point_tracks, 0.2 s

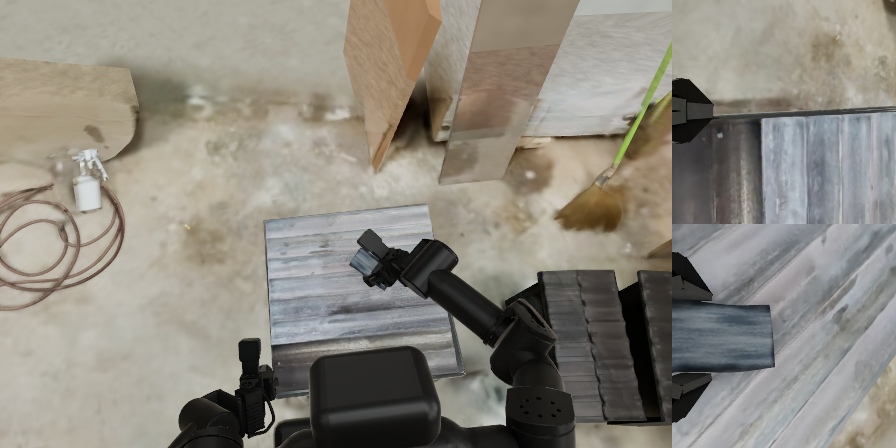R 109 128 1397, -32 11 94, 63 -72 30, 63. L -180 371 1252, 1 -6 100, 100 -8 -1, 0. Camera 1376, -2 -39 -92
0: (393.2, 268.6, 1.284)
1: (365.9, 280.9, 1.384)
2: (383.7, 258.8, 1.409)
10: (256.5, 390.5, 1.132)
11: (268.5, 371.2, 1.252)
12: (260.6, 371.8, 1.252)

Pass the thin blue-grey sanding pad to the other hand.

0: (394.8, 265.8, 1.243)
1: (367.3, 277.7, 1.344)
2: (383.3, 255.9, 1.366)
10: (251.5, 378.2, 1.117)
11: (274.3, 360.7, 1.232)
12: (260.7, 360.2, 1.238)
